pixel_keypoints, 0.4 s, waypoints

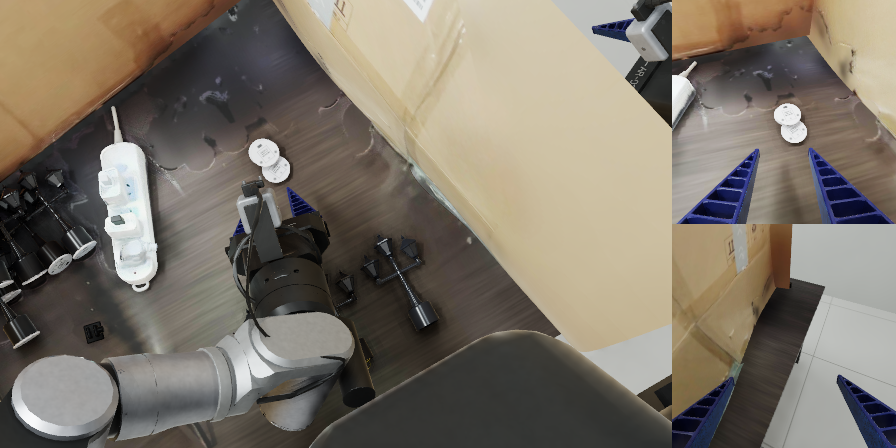R 267 -178 844, -66 -35 66, 59 -79 18, 103. L -86 -32 980, -21 -68 70, 96 -29 0, 51. Camera 1013, 0 -23 -97

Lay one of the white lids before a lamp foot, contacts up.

L452558530464436512409454508
